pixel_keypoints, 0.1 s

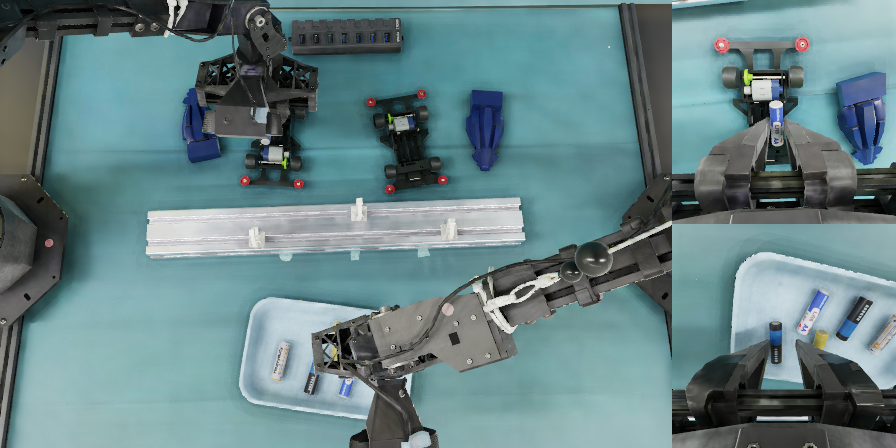R 46 158 741, -4 27 96, -100 8 -6, 26. L -97 -138 825, -1 47 88, -100 -5 1, 12. Camera 792, 0 -27 -96

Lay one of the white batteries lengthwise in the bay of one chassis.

R548672526557680522524684524 L423256502425347501439349501
